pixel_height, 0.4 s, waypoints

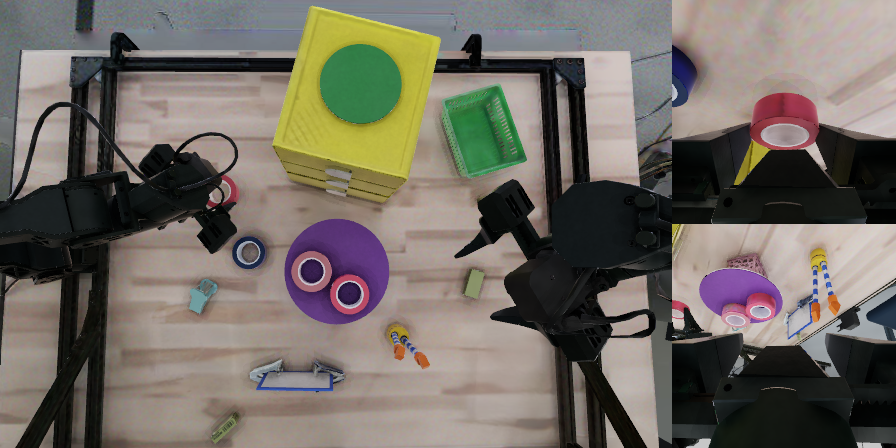R 180 434 -35, -53 80 -29, 50 1 -87, 78. L -198 647 107, 38 87 32, -64 0 77, 58. Camera 699, 2 100 8, 100 -2 0

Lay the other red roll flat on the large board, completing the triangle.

R483283265500500500501 L214190080500500500488
